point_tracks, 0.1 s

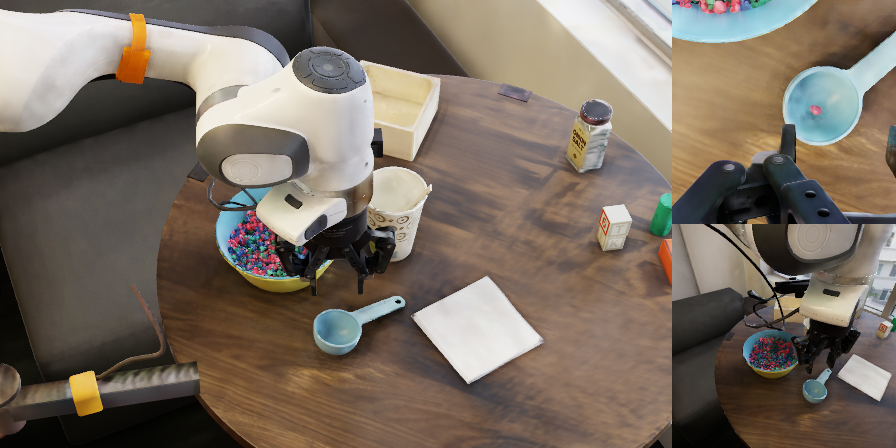R 1 74 1208, 2 65 76, 100 -3 -1, 52. Camera 1066, 0 -67 -75
0: (334.5, 220.5, 1.117)
1: (307.1, 285.7, 1.208)
2: (366.7, 284.2, 1.208)

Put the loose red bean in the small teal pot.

0: (337.1, 218.4, 1.102)
1: (291.8, 286.9, 1.190)
2: (381.9, 285.5, 1.192)
